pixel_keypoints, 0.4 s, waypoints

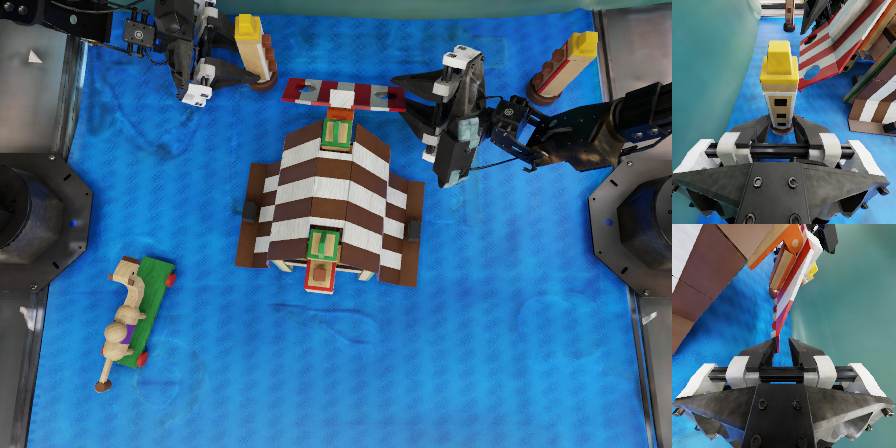R 90 -186 651, -81 -43 40, 5 -73 -68, 19. L -129 -239 692, 86 9 50, 1 98 -19, 31. Camera 678, 0 -20 -98

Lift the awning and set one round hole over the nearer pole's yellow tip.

R643329484563285468567250455 L331226499414271504415252496
